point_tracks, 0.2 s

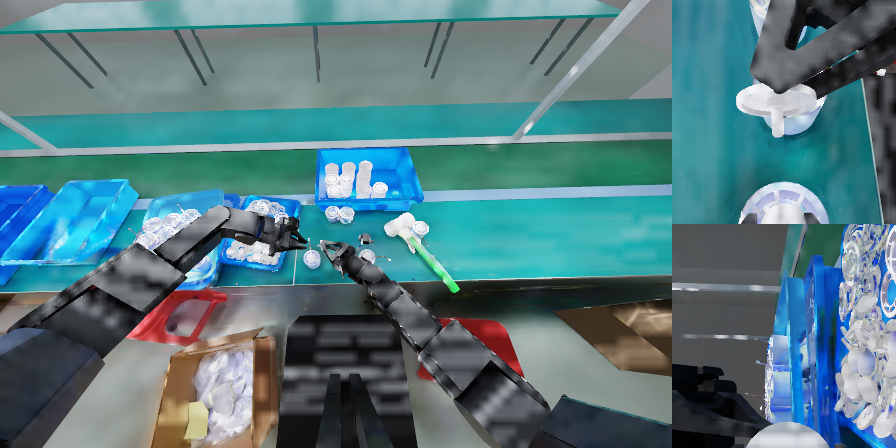R -33 68 582, -79 -48 37, 10 50 86, 29. L -101 63 576, 75 33 57, 0 86 -51, 16. Base. Camera 692, -1 -50 -87
0: (357.6, 268.2, 0.537)
1: (324.0, 242.8, 0.560)
2: (326.4, 249.1, 0.603)
10: (265.1, 232.5, 0.507)
11: (302.5, 250.0, 0.567)
12: (303.5, 239.4, 0.585)
base: (0.000, 0.000, 0.000)

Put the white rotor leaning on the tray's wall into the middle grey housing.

0: (360.7, 268.3, 0.532)
1: (325.9, 245.4, 0.565)
2: (329.6, 250.3, 0.603)
10: (262.4, 231.3, 0.511)
11: (298.3, 249.2, 0.576)
12: (299.3, 238.5, 0.594)
